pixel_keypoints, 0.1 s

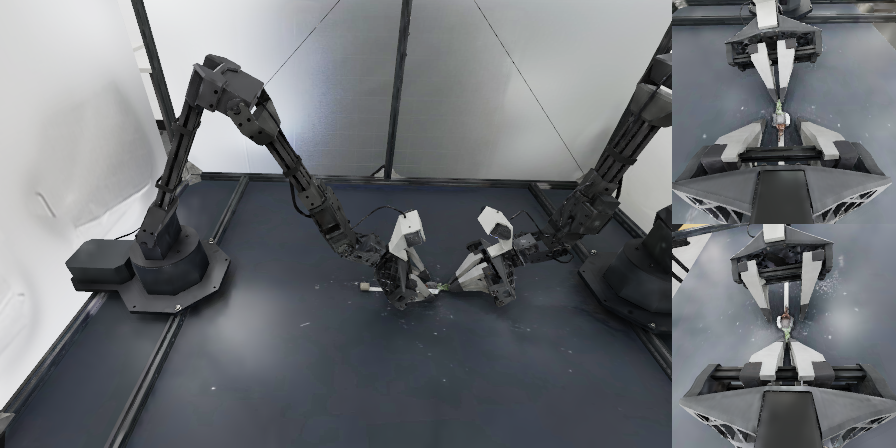R 243 128 719, -83 46 31, 3 -52 85, 5. L 183 129 718, 83 46 32, -4 61 -79, 53. Camera 552, 0 -79 -61

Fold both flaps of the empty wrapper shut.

R675557501620599505617590497 L547558502597613501592577495
